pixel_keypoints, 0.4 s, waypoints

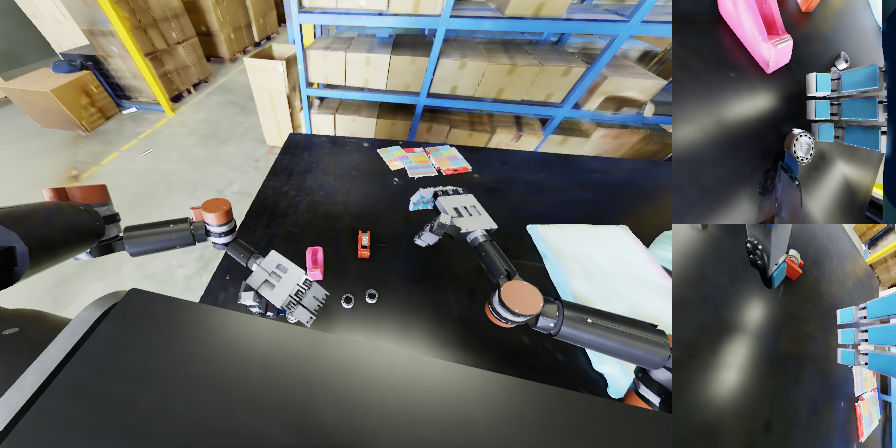R 259 15 661, -15 54 83, -40 73 -56, 99, tips -100 -46 146, -136 -163 144, -109 -182 141, -80 -198 138. L -117 247 612, 17 56 81, 98 -3 -18, 26, tips -99 65 136, -98 113 134, -64 116 124, -36 127 116. Base. Head 12 52. Camera 650, -1 -62 -78

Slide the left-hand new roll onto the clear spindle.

R607471500588485504581532496t500500500i500500500m500501500r500500500 L456593539476611539464612533t500500500i500500500m500500500 B500500500
